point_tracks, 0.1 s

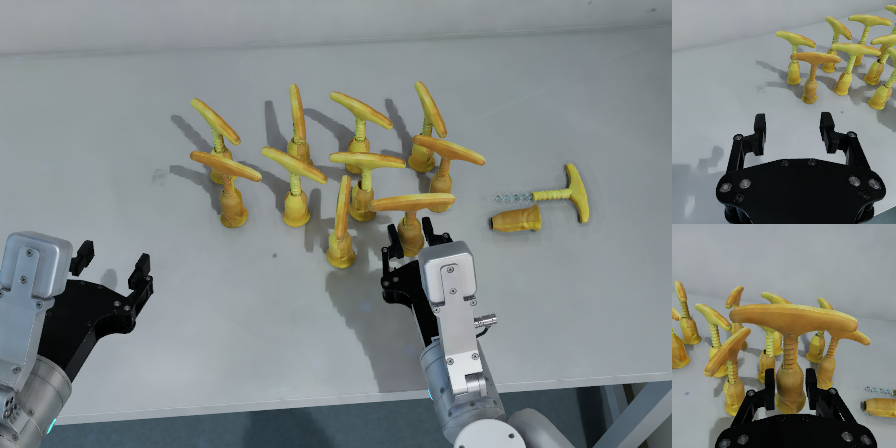R 77 13 891, -20 -77 61, 97 -23 3, 27. L -205 37 800, 23 -62 75, 97 22 -12, 47. Camera 870, 1 -52 -85
0: (444.5, 336.2, 0.818)
1: (389.4, 242.1, 0.891)
2: (434.6, 231.2, 0.892)
10: (48.7, 361.3, 0.710)
11: (146.2, 273.2, 0.796)
12: (77.3, 256.4, 0.804)

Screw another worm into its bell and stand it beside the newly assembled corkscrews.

0: (452.7, 324.1, 0.847)
1: (411.4, 238.4, 0.929)
2: (429.7, 235.3, 0.931)
10: (48.6, 361.2, 0.710)
11: (146.5, 273.3, 0.796)
12: (76.9, 256.3, 0.804)
